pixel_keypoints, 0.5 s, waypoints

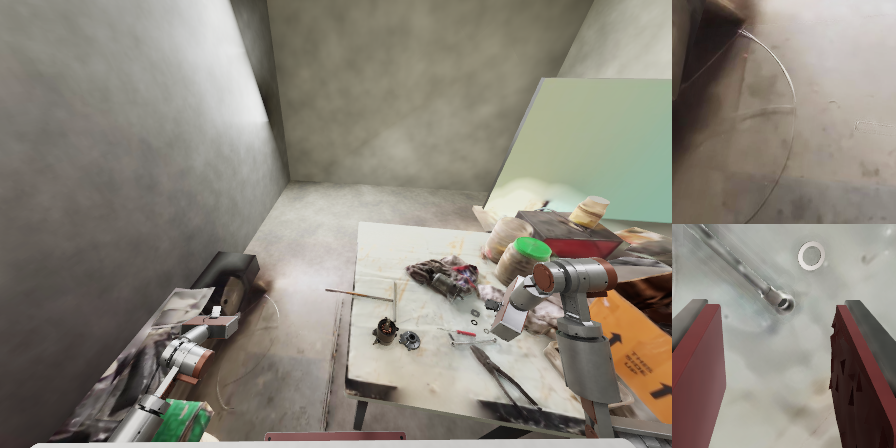R 493 296 694, 19 63 75, 62 -68 41, 24. L -424 353 884, -1 7 100, 100 2 1, 84. Base. Camera 801, 0 -80 -61

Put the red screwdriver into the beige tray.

R662595553639634525636620536 L375654500405636500378636500 B500500500
